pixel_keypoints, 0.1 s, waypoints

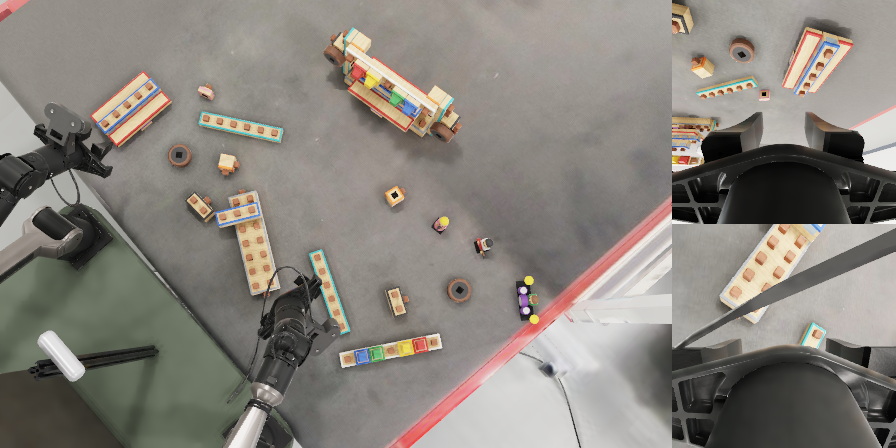R -92 144 1359, -9 -34 94, 64 -74 -21, 80. L -473 -166 1321, 32 -39 86, -85 -52 8, 45. Camera 1498, 0 -14 -99

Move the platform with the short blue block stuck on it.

R449633506426612502464564504 L223400502250360502277385502
